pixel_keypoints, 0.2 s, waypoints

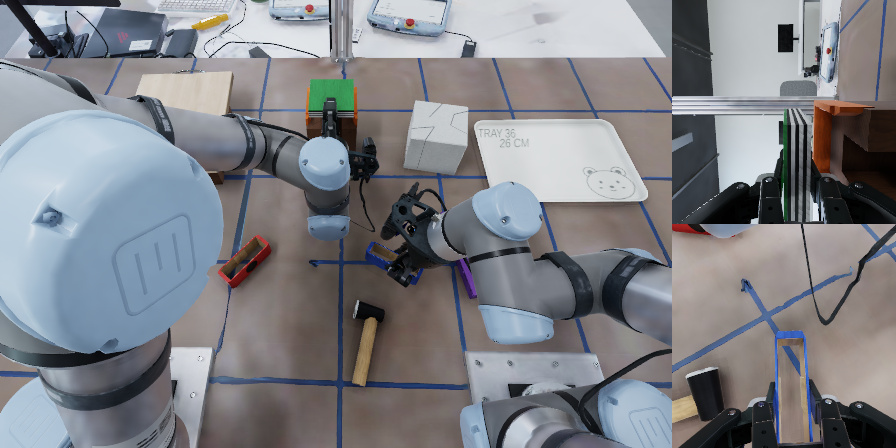R 119 75 708, -31 29 90, 50 -76 42, 30. L -10 -260 781, 1 -87 49, 2 49 87, 21. Camera 725, -1 -49 -87

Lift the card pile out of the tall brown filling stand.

R590535500556561509561550491 L479379435481320430480309453
